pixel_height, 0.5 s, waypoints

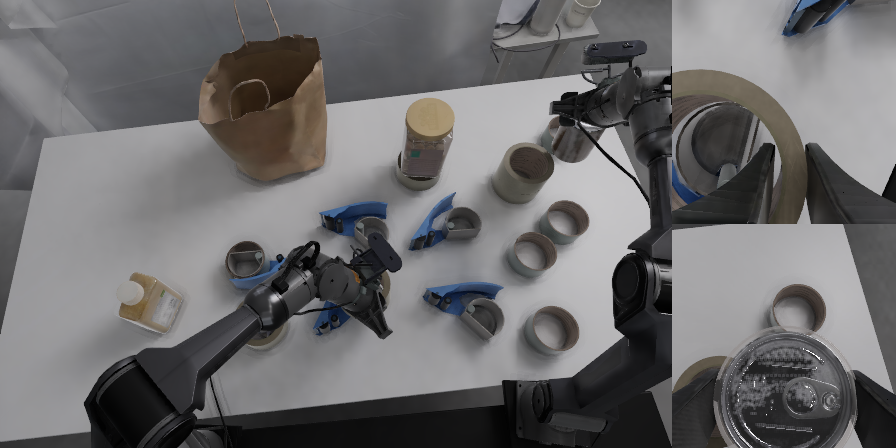R 412 637 495, 17 85 51, 98 -12 -13, 70. L 28 760 191, 41 91 2, 49 -20 -85, 15. Camera 871, -5 91 42, 100 6 0

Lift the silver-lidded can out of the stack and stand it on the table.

R604138143500534513487 L377306096500500500485
